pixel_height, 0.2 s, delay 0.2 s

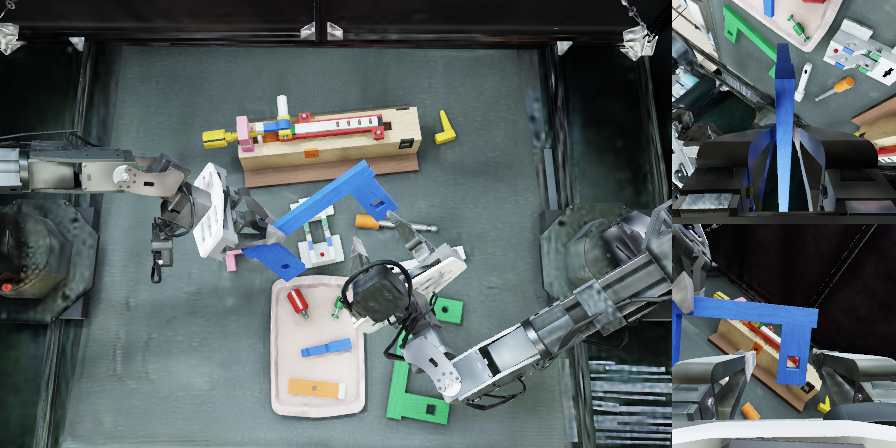R 60 735 179, -38 31 87, 75 -46 48, 50. L -72 781 190, 74 64 -21, -24 54 81, 12. Camera 993, 1 97 25, 100 -1 0

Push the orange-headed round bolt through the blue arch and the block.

R376226243484512467501 L281186233502515522488
